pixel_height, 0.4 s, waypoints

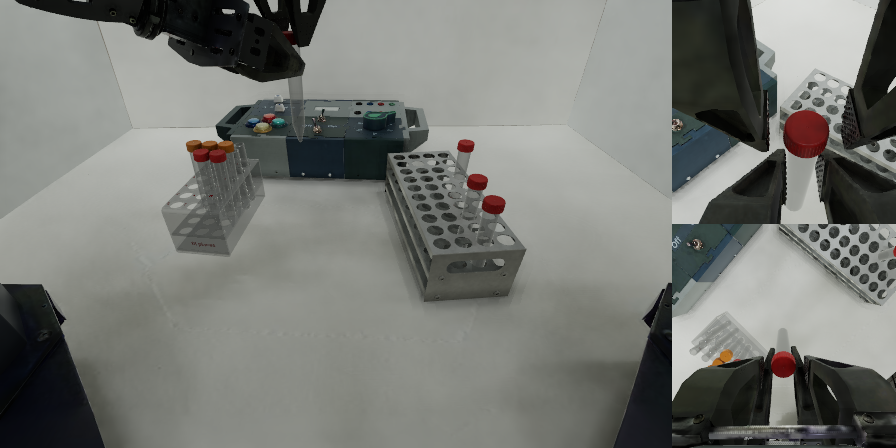R -48 51 399, 0 100 -1, 64 -1 -77, 33. L -54 82 395, 70 44 57, 64 -1 -77, 15. Camera 313, -1 60 80, 100 2 0

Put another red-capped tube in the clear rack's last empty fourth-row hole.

R295023269501501500501 L279064233501499499485
